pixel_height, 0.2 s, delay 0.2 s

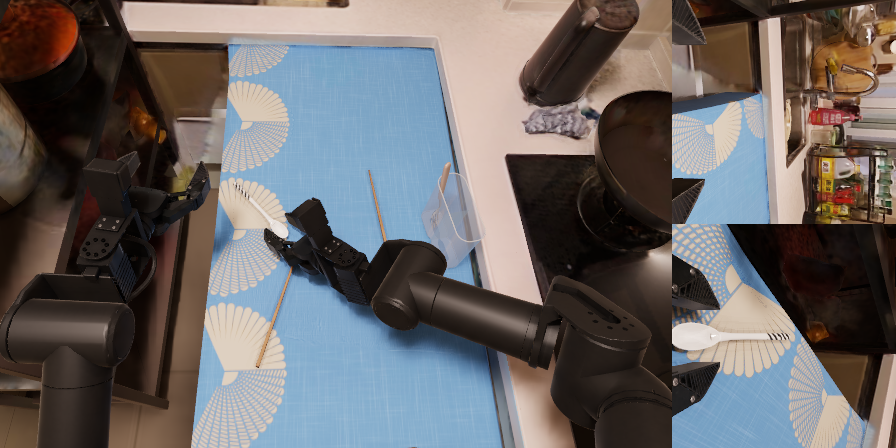R -51 812 396, -56 56 61, 73 0 68, 48. L -228 639 437, 14 27 95, 99 -3 -14, 108. Camera 843, 7 89 44, 100 -7 0

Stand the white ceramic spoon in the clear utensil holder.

R282229017500500500501
